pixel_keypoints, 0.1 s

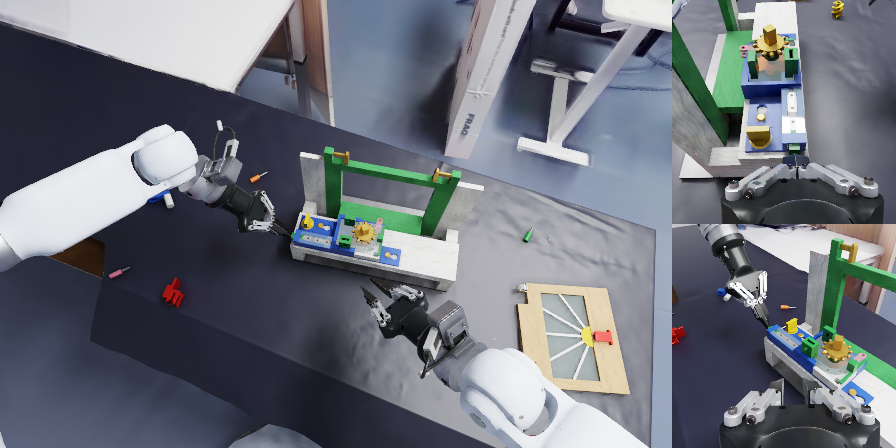R 59 111 751, -49 -34 81, 80 -54 26, 22. L -101 24 883, 61 47 64, -22 88 -43, 0. Camera 898, 0 -44 -90

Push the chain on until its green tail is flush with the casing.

R574644500522603499542581501 L413475498454523497457510497
